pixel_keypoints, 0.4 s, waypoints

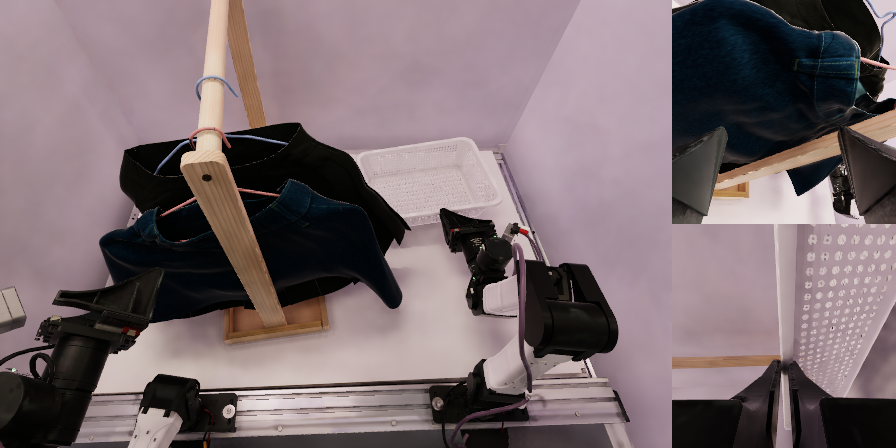R 273 -23 882, -8 -77 63, 11 62 78, 7. L -280 88 513, 3 -82 57, 63 -43 -65, 91. Camera 853, 0 -56 -83

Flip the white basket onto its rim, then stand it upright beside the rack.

R617562503605499511603507504 L274723500
